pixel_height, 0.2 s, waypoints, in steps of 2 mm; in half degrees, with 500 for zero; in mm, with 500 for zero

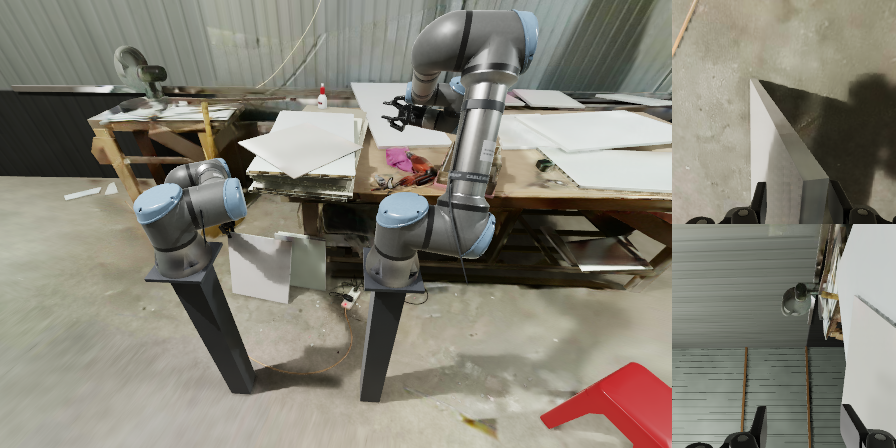R 202 356 1204, -87 -3 49, -3 100 1, 53. L -631 1115 1299, 19 96 -22, 16 19 97, 45. Camera 1483, 0 62 78, 100 0 0

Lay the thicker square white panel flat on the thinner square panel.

R385110563500500500499 L233238173500500500494
